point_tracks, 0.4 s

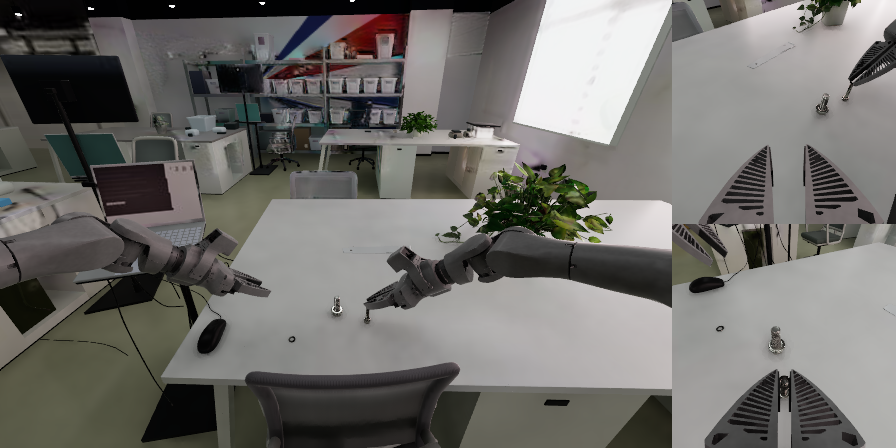R 98 224 772, -61 47 64, 50 -40 77, 13. L -206 174 741, 54 41 74, 66 34 -67, 43. Base. Camera 630, 0 -89 -45
0: (402.5, 289.4, 0.695)
1: (367.9, 306.3, 0.759)
2: (372.7, 299.1, 0.785)
10: (223.8, 275.9, 0.653)
11: (266.3, 293.7, 0.720)
12: (255.5, 282.2, 0.762)
base: (0.000, 0.000, 0.000)

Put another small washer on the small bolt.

0: (400.3, 289.1, 0.698)
1: (366.3, 305.7, 0.764)
2: (370.7, 299.1, 0.787)
10: (223.8, 275.9, 0.653)
11: (266.4, 293.8, 0.720)
12: (255.4, 282.1, 0.762)
